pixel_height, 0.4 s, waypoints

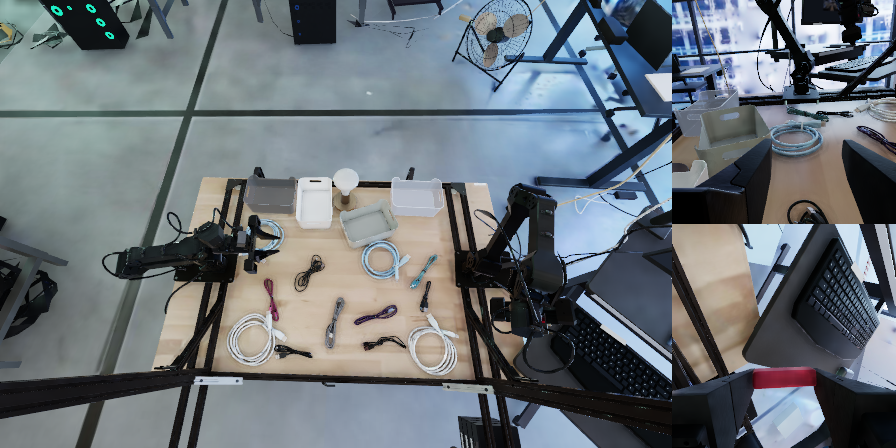R 532 811 90, 54 77 -33, 79 -61 -12, 50. L -192 832 325, 100 3 2, 2 9 -100, 38. Camera 1027, -1 90 43, 100 1 0

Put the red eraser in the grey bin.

R499318202524546508459 L277244195500500500499
